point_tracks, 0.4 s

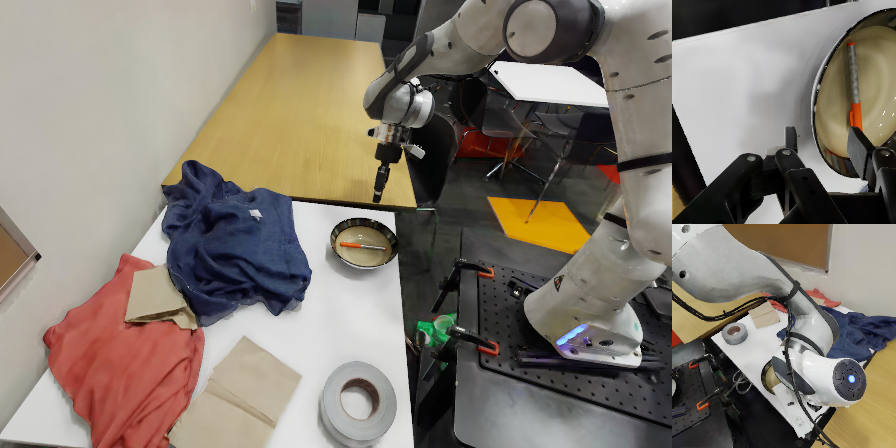R 128 -80 1005, -18 94 30, -23 26 -94, 42. Camera 734, 9 -73 -68
0: (386.4, 159.4, 0.969)
1: (378.5, 196.4, 1.033)
2: (376.4, 200.0, 0.976)

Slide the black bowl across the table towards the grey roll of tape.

0: (386.3, 158.7, 0.970)
1: (377.5, 195.9, 1.032)
2: (375.6, 199.1, 0.973)
